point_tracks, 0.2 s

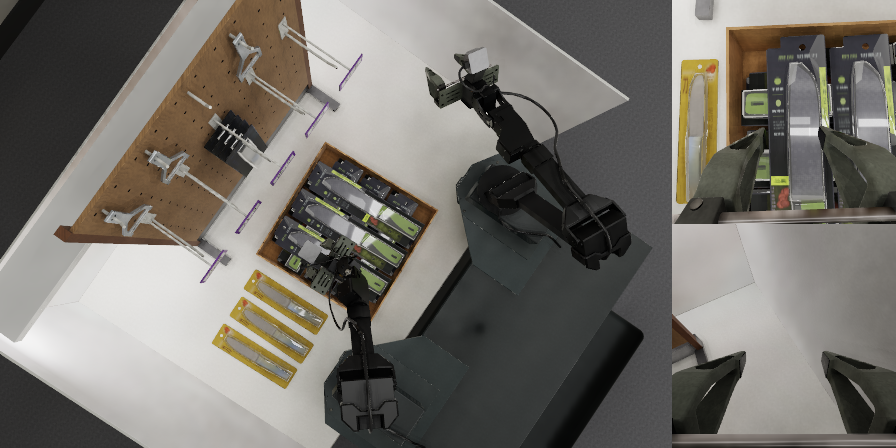R 247 -362 1184, -41 -69 60, 89 -44 12, 69. L -48 85 1336, -42 -19 88, 52 -85 7, 53. Camera 1436, 0 -5 -100
0: (474.0, 94.2, 1.113)
1: (427.0, 73.8, 1.179)
2: (460.6, 58.2, 1.189)
10: (337.5, 269.4, 1.230)
11: (325.0, 244.7, 1.338)
12: (310.1, 269.0, 1.333)

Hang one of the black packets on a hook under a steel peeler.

10: (338.1, 265.4, 1.228)
11: (325.8, 240.2, 1.335)
12: (310.4, 264.7, 1.331)
